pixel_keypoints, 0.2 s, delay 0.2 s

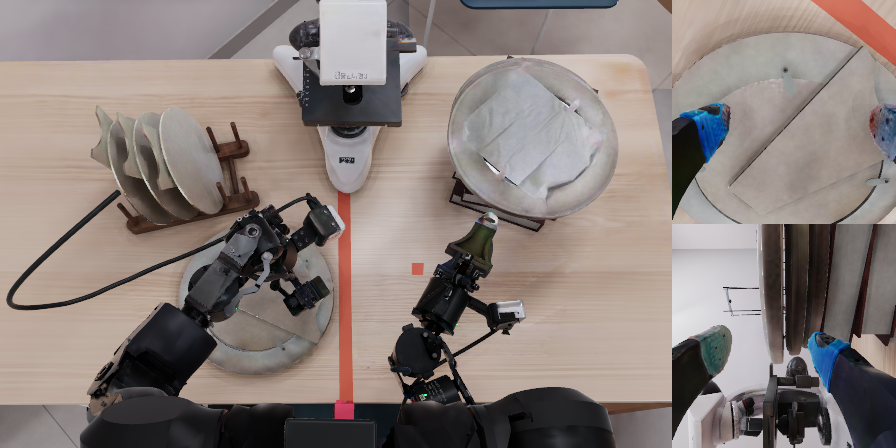R 202 4 883, 50 -82 28, 1 33 94, 51. L -59 65 979, 21 20 96, 54 79 -29, 87. Camera 998, -1 -34 -94

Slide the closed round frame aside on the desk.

R608616500653492502642516498 L463541498497619494471518499
